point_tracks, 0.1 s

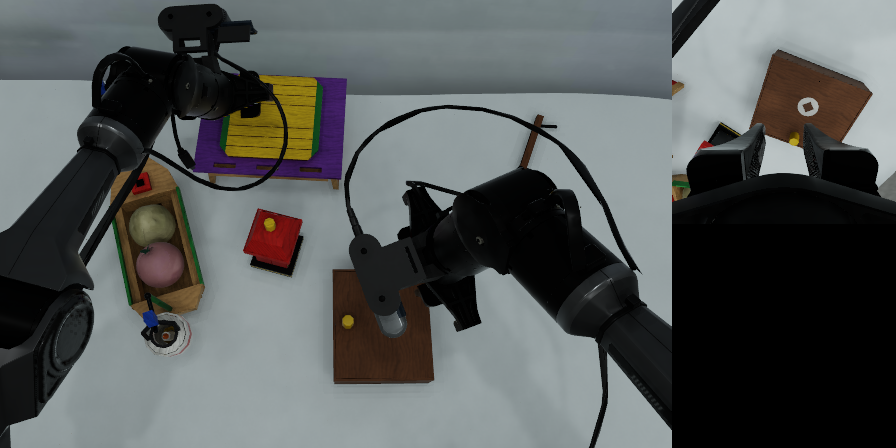R 91 53 640, -15 29 95, 34 91 -23, 32. L -136 -165 767, 17 -13 98, -99 0 17, 56. Camera 791, 0 -36 -93
0: (456.5, 244.8, 0.527)
1: (410.0, 251.1, 0.646)
2: (427.7, 295.0, 0.634)
10: (195.9, 89.9, 0.649)
11: (205.2, 99.3, 0.773)
12: (260.4, 97.1, 0.760)

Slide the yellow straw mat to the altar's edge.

0: (456.4, 244.7, 0.527)
1: (409.8, 250.6, 0.646)
2: (427.8, 295.3, 0.634)
10: (197.5, 90.7, 0.656)
11: (206.6, 98.5, 0.779)
12: (262.1, 95.4, 0.766)
